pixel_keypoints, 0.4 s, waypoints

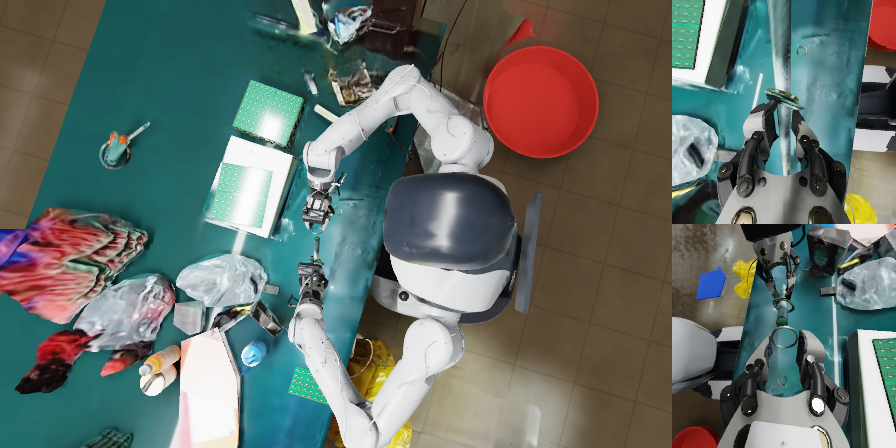R -60 12 1272, -8 88 46, -97 -18 17, 35. L -68 148 1336, 6 -69 72, 100 8 -1, 17. Camera 1505, 0 -7 -100

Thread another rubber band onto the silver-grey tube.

R484460493488513492474509491 L477608500484565500478564500
